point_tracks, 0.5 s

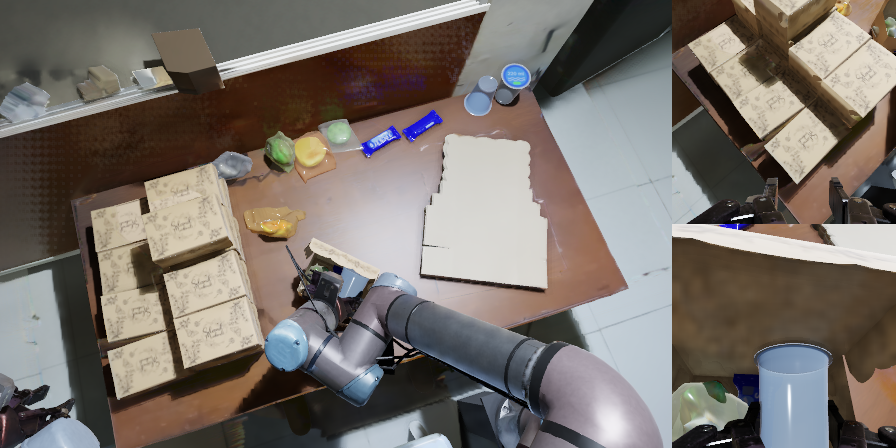R 25 151 1092, 35 -17 92, 89 36 -27, 54. L -453 284 793, 13 3 99, 91 41 -13, 45. Camera 1146, 0 -30 -95
0: (327.5, 310.0, 0.982)
1: (332.5, 285.6, 1.102)
2: (362.5, 298.9, 1.082)
10: (-6.5, 429.6, 0.674)
11: (71.1, 410.0, 0.789)
12: (37.5, 391.9, 0.797)

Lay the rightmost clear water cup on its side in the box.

0: (327.7, 310.9, 0.988)
1: (337.3, 288.6, 1.105)
2: (357.6, 297.6, 1.092)
10: (-6.6, 429.5, 0.674)
11: (71.2, 410.1, 0.789)
12: (37.5, 391.9, 0.797)
